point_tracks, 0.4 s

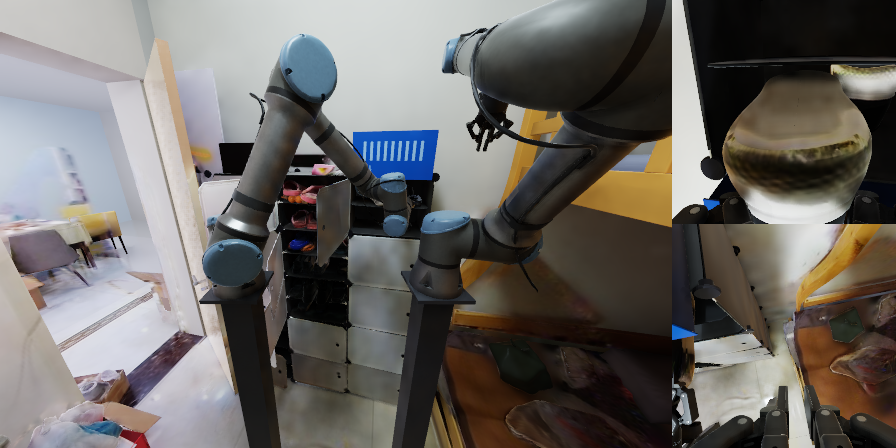R 523 -274 738, 13 80 58, 93 11 -36, 16. L 303 -126 910, 36 -42 83, -93 -11 35, 59. Camera 387, 0 -95 -30
0: (492.5, 109.6, 0.669)
1: (476.1, 147.5, 0.745)
2: (488.0, 147.3, 0.732)
10: (402.0, 204.7, 0.810)
11: (395.3, 194.8, 0.924)
12: (414.2, 195.9, 0.896)

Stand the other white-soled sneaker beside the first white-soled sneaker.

0: (492.5, 109.6, 0.669)
1: (476.1, 147.5, 0.745)
2: (487.9, 147.3, 0.732)
10: (404.4, 203.9, 0.831)
11: (400.7, 194.6, 0.939)
12: (410.2, 195.1, 0.927)
